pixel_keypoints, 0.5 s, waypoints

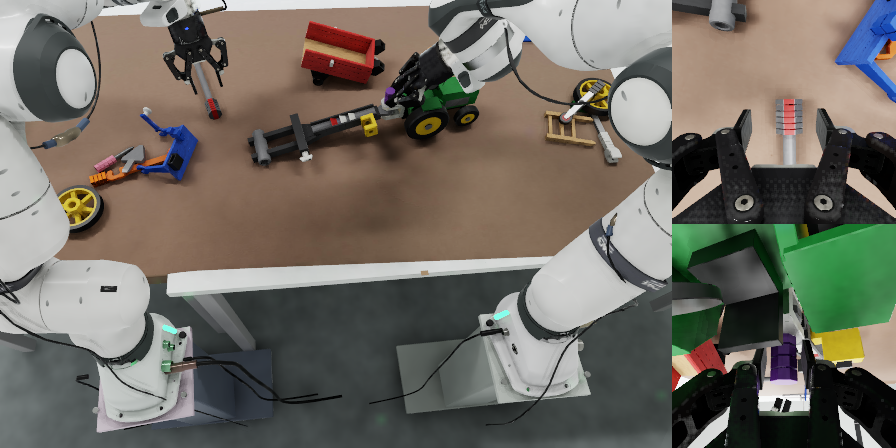R 128 -292 1052, -62 30 72, -9 89 -45, 33. L -302 -325 1078, 14 72 68, -93 33 -15, 58. Camera 914, 0 -44 -90

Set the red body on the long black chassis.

R607239462564271467563301463 L355219500355303500390287501
